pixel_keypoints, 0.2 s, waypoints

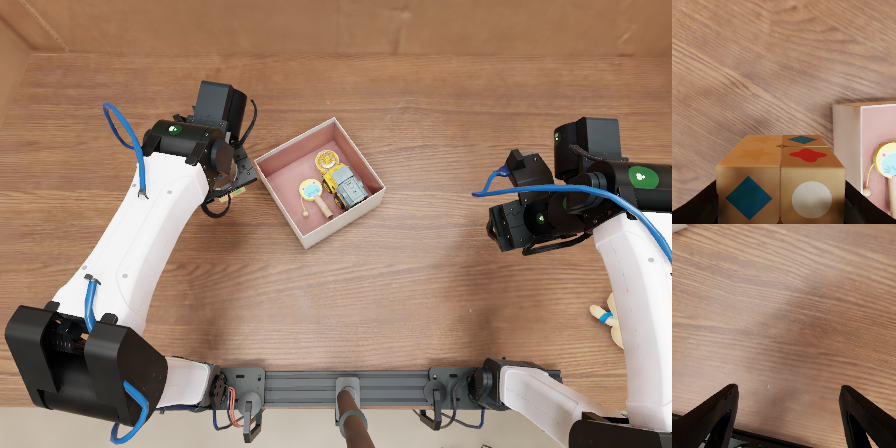R 281 4 630, -7 16 98, 97 -24 10, 62. L -198 -79 690, -19 2 98, 87 -46 17, 50. Camera 791, 2 -31 -95

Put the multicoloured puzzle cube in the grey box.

R745497481667525483717507485 L392405512411416508384436510
